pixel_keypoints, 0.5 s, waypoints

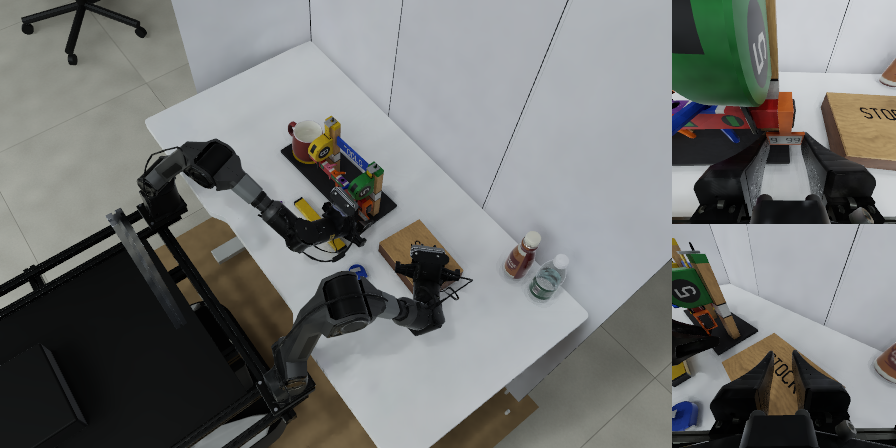R 217 63 1357, 15 -61 78, 99 13 -9, 22. L 67 -15 1457, 68 -21 70, 63 66 -41, 39. Camera 1291, 0 -52 -85

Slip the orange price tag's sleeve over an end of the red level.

R590593500580538500601542500 L492503502534502500516475504
